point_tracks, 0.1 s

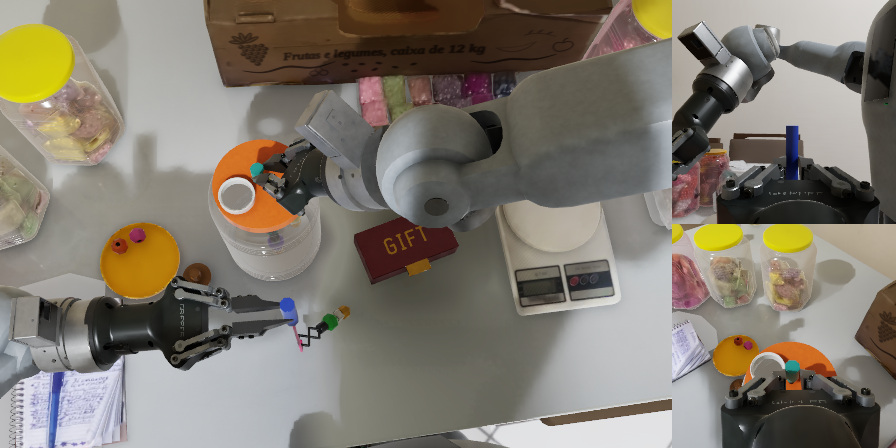R -88 -59 790, -57 -5 82, 49 -82 29, 16. L -54 89 675, 99 -11 -8, 7 94 -33, 14. Camera 980, 0 -33 -95
0: (316.9, 172.2, 0.692)
1: (252.8, 185.7, 0.785)
2: (268.9, 161.0, 0.795)
10: (165.6, 324.6, 0.685)
11: (283.0, 329.9, 0.669)
12: (281.3, 296.8, 0.680)

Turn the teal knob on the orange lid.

0: (310.0, 186.6, 0.688)
1: (253.1, 187.7, 0.787)
2: (269.0, 169.4, 0.794)
10: (165.7, 324.6, 0.685)
11: (282.6, 323.2, 0.671)
12: (281.7, 303.5, 0.678)
